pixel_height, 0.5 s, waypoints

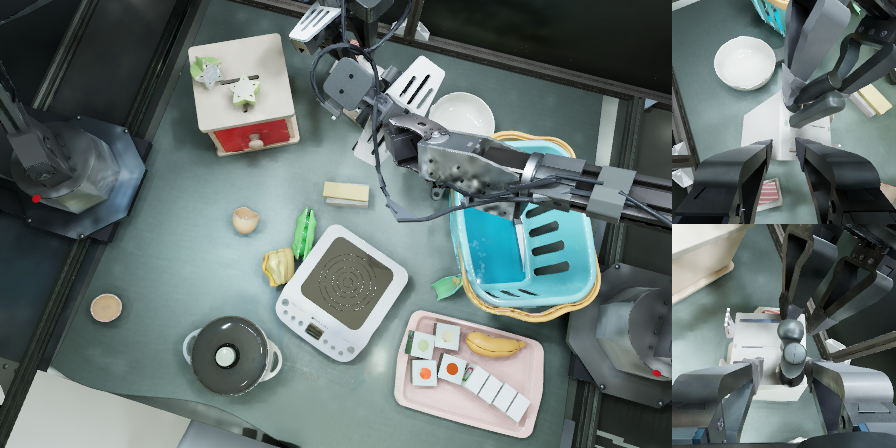R 66 582 343, -23 63 75, 56 -54 63, 31. L 44 582 392, 46 81 -36, -66 4 -75, 20. Camera 719, 1 97 23, 100 -1 0

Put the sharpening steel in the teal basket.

R378088142501500502501 L361064130500501502499
